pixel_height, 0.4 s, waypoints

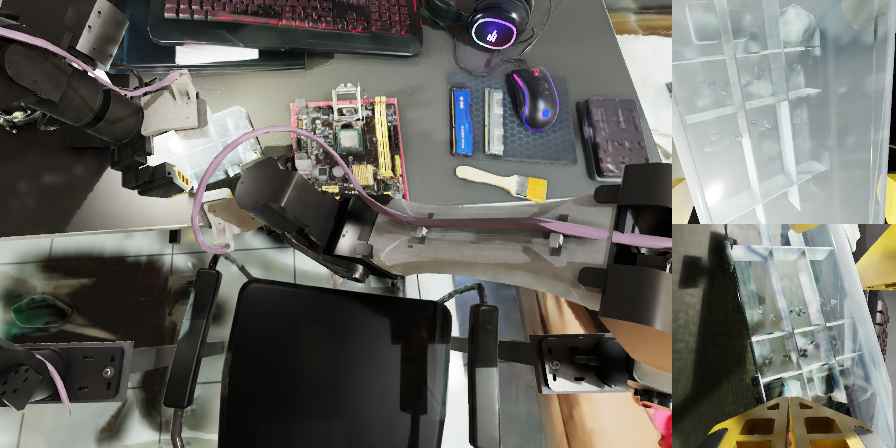R -121 484 222, -59 50 64, -12 -83 54, 0. L -221 470 249, 37 93 7, 17 0 -99, 94. Camera 559, 1 96 28, 100 -1 0

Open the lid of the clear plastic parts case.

R249171078502500501500 L183154086498500500482
